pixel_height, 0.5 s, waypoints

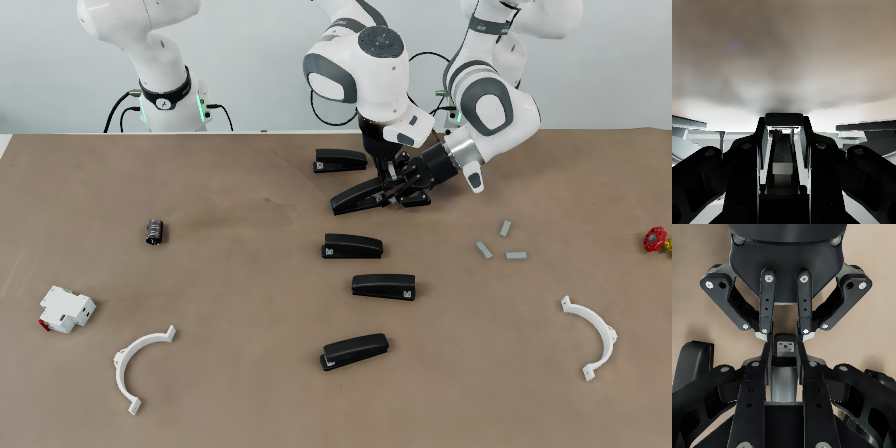R 114 824 696, 12 99 4, 27 1 -96, 26. L 113 874 695, -82 53 -22, 26 1 -96, 29. Camera 891, 1 81 58, 100 -2 0

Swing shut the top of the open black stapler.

R386187048498501503474 L383196017500500500471
